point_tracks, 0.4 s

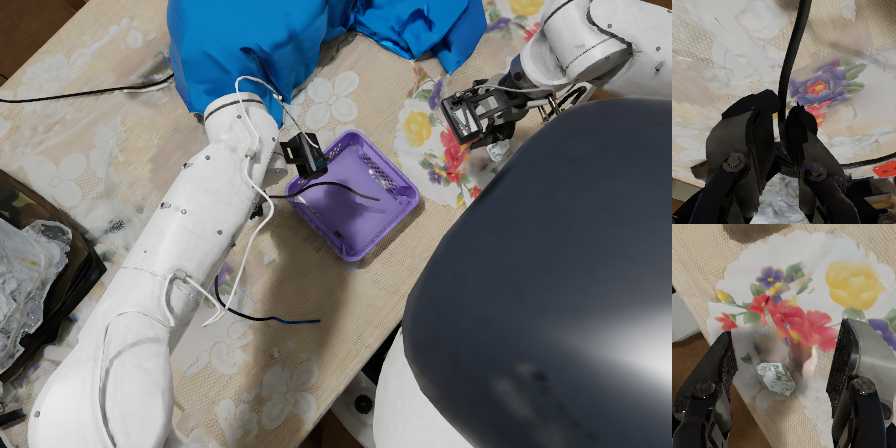R 223 -160 834, -40 34 85, -39 -90 18, 60. L -143 -39 803, -14 21 97, 34 93 -15, 4. Camera 962, 0 -16 -99
0: (516.5, 89.7, 0.732)
1: (477.0, 150.6, 0.827)
2: (456.3, 109.9, 0.841)
10: (246.6, 177.7, 0.687)
11: (251.2, 206.8, 0.801)
12: (246.6, 193.3, 0.805)

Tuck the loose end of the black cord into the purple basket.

0: (516.5, 90.6, 0.733)
1: (477.6, 151.5, 0.828)
2: (456.6, 111.1, 0.842)
10: (259.0, 165.3, 0.692)
11: (260.3, 194.7, 0.806)
12: (256.7, 183.6, 0.809)
